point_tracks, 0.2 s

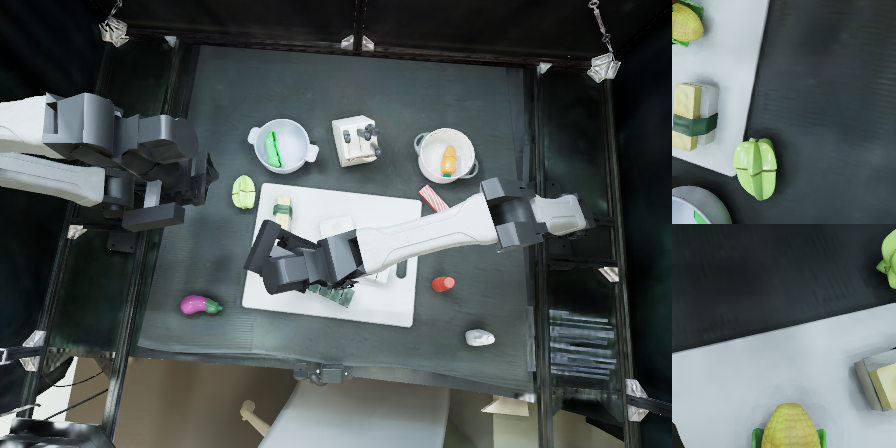R -85 88 801, -55 -2 84, 34 -92 21, 44. L -258 -91 729, 26 35 90, -96 15 22, 57. Camera 827, 1 -21 -98
0: (325.4, 273.2, 0.700)
1: (289.8, 280.7, 0.794)
2: (301.0, 251.9, 0.808)
10: (158.4, 142.3, 0.621)
11: (183.3, 179.9, 0.738)
12: (219.1, 172.7, 0.721)

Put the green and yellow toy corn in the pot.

0: (329.2, 270.8, 0.679)
1: (292.3, 274.7, 0.773)
2: (301.3, 252.9, 0.784)
10: (158.5, 142.2, 0.621)
11: (183.4, 179.8, 0.738)
12: (219.0, 172.7, 0.721)
